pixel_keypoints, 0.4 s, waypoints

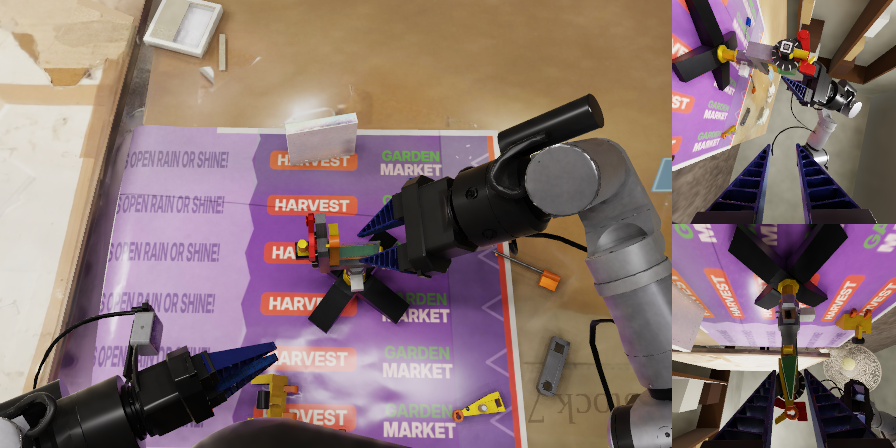R 40 30 720, -66 28 70, 6 94 -32, 34. L -79 150 640, 87 -38 31, 3 -58 -81, 32. Camera 862, 0 -34 -94

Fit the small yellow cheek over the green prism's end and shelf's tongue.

R636495457555483472565589459 L334766500431678497434706503
